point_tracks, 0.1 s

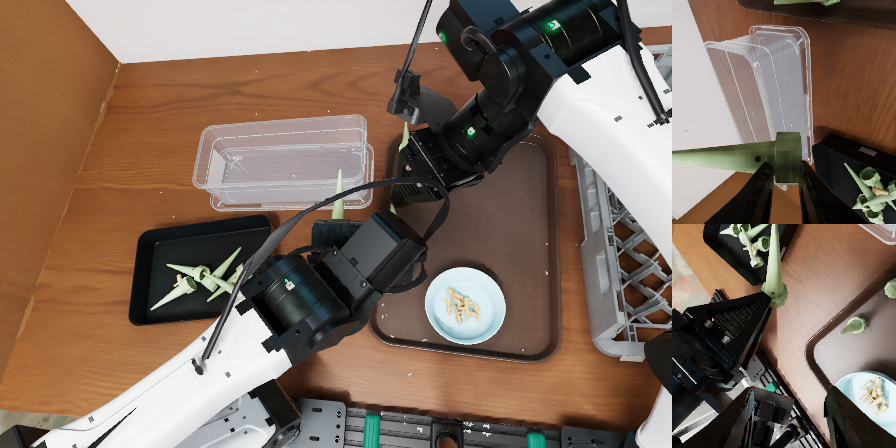R 90 -36 527, -45 47 76, 73 -28 62, 38. L 3 17 608, 0 -36 93, -4 93 36, 14. Camera 754, -19 -38 -91
0: (482.2, 130.2, 0.436)
1: (395.5, 199.5, 0.509)
2: (426.1, 187.8, 0.545)
10: (338.8, 277.8, 0.497)
11: (337.4, 247.6, 0.614)
12: (338.3, 225.1, 0.602)

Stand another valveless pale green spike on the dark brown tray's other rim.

0: (473.2, 131.3, 0.442)
1: (386.5, 200.9, 0.510)
2: (416.7, 189.7, 0.548)
10: (355.8, 292.9, 0.488)
11: (349.1, 241.7, 0.597)
12: (352.8, 224.7, 0.582)
